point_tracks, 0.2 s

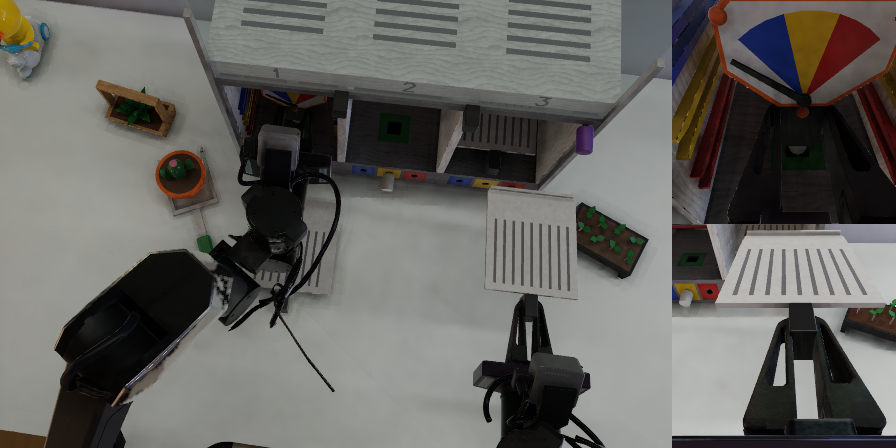R 207 96 712, 12 -89 45, 99 12 -3, 14. L -52 -137 824, 12 -92 36, 99 12 -2, 26. Camera 855, 0 -26 -97
0: (530.4, 427.9, 0.659)
1: (513.0, 311.8, 0.713)
2: (544.4, 315.5, 0.712)
10: (280.2, 201.6, 0.780)
11: (312.9, 115.8, 0.823)
12: (276.1, 111.5, 0.824)

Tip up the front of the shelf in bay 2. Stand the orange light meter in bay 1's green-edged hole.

0: (530.4, 428.0, 0.658)
1: (519.4, 312.6, 0.712)
2: (538.0, 314.8, 0.712)
10: (280.7, 201.5, 0.778)
11: (302.6, 113.6, 0.820)
12: (286.2, 111.8, 0.821)
